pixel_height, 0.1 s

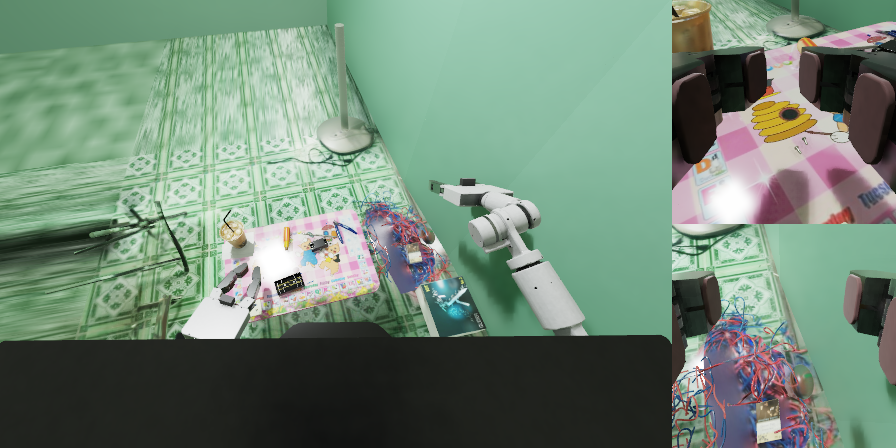R 420 816 655, 0 68 74, 100 1 -1, 101. L -303 929 361, 24 30 92, 96 5 -27, 35. Base. Camera 1019, 0 86 51, 100 0 0

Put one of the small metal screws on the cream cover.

L255272094515493494501 B500500500
